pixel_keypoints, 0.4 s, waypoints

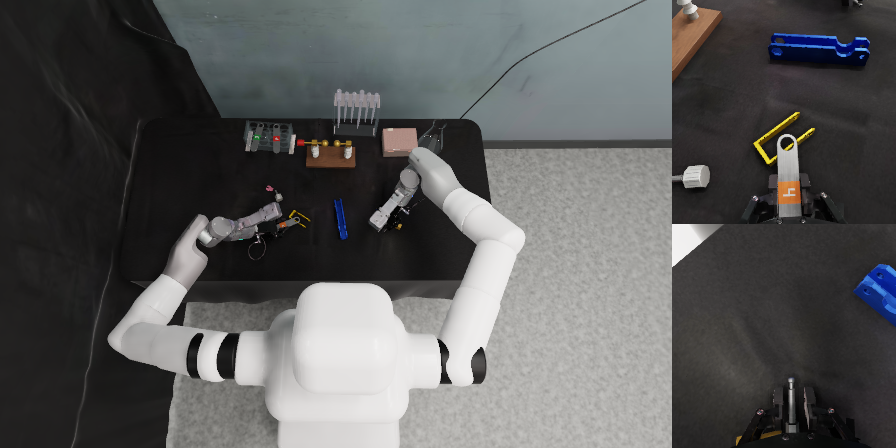R 150 6 1300, -29 60 74, -76 -62 19, 19. L -173 2 1289, 64 -9 76, 38 90 -21, 22. Camera 1245, 1 -33 -94

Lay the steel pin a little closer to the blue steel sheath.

R560469501549507501543499500 L417507501447506502446497499
